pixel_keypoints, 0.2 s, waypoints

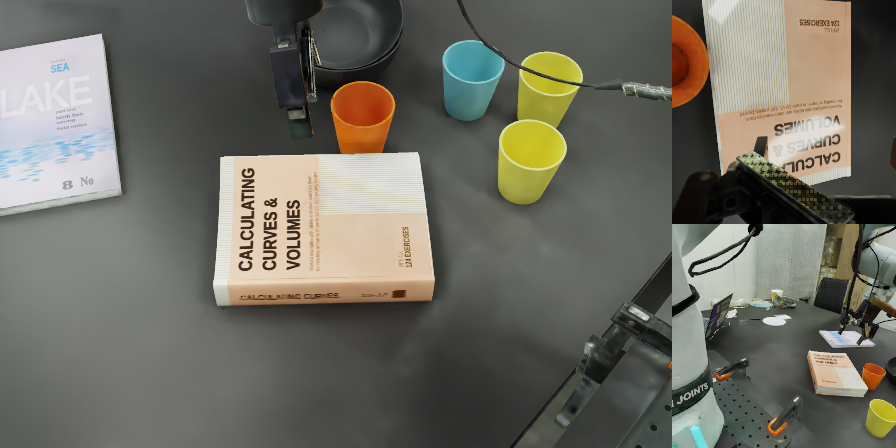R -32 -109 881, 14 85 51, -3 52 -86, 88. Camera 823, 0 -58 -81

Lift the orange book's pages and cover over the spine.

R450183556458323544455373544
